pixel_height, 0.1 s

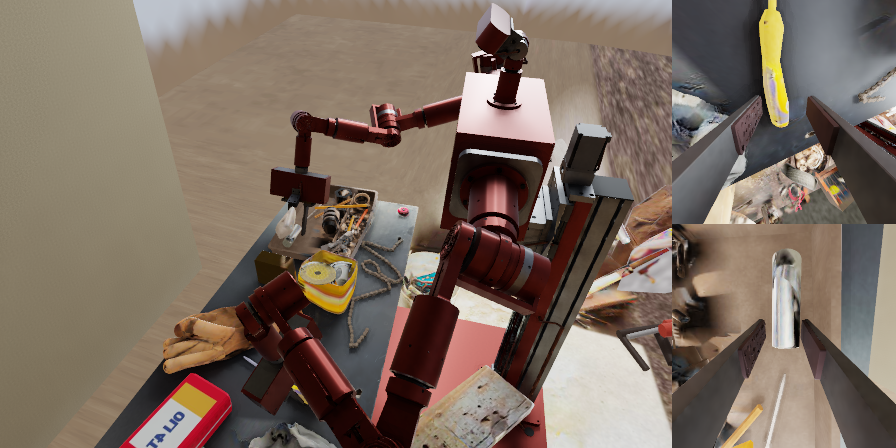R -118 846 1031, -11 94 -33, -95 1 33, 36. L -65 821 510, 22 95 22, 50 -30 81, 45. Camera 865, 0 63 78, 100 1 0

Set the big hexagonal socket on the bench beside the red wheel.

R296228022500500501505 L305387044500500500501
